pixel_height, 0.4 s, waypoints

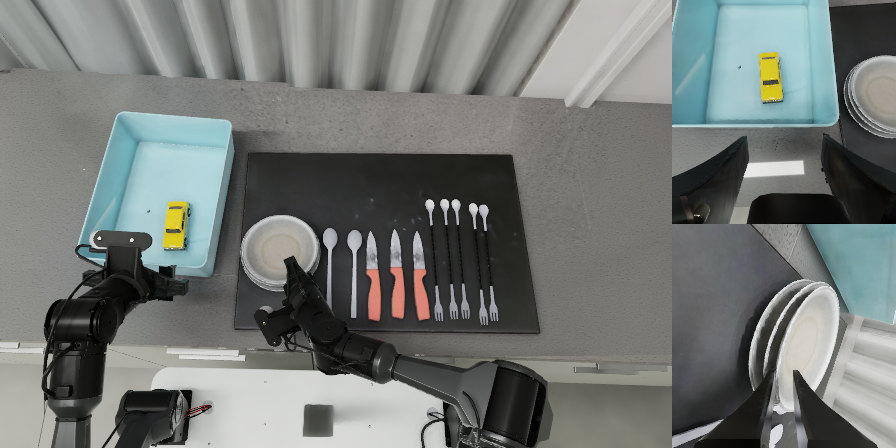R -49 859 235, -30 68 67, -29 -73 61, 14. L -279 758 220, 4 84 54, 100 1 -8, 59. Camera 921, 3 93 38, 100 -3 0

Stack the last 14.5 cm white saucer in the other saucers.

R336285092483527514501 L152270163500500500501
